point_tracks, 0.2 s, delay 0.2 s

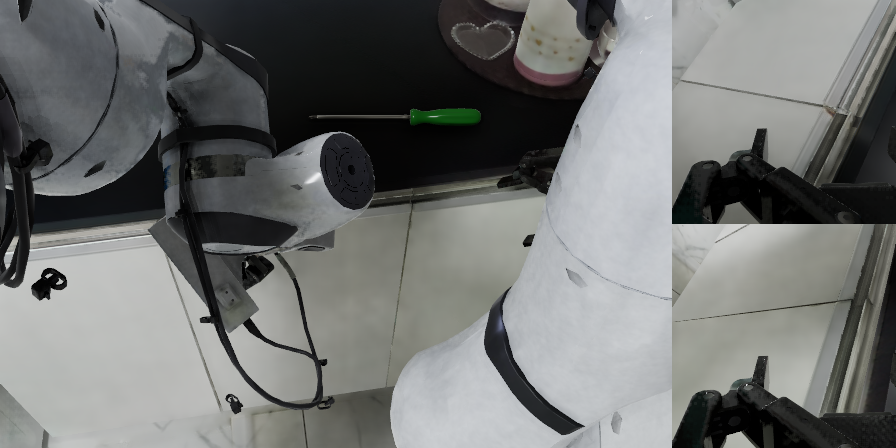R 240 -16 910, -70 14 70, -45 -85 -27, 88. L -178 26 851, -56 21 80, -58 -79 -20, 88. Camera 1096, -1 -60 -80
0: (597.7, 197.5, 0.826)
1: (526.8, 245.9, 0.925)
2: (496.9, 178.3, 0.895)
10: (237.9, 225.2, 0.754)
11: (169.6, 211.3, 0.840)
12: (222.5, 277.4, 0.862)

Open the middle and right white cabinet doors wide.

0: (581.0, 257.7, 0.863)
1: (512.9, 261.0, 0.981)
2: (511.6, 194.4, 0.934)
10: (298.2, 285.8, 0.809)
11: (253.7, 226.3, 0.898)
12: (276.5, 296.7, 0.932)
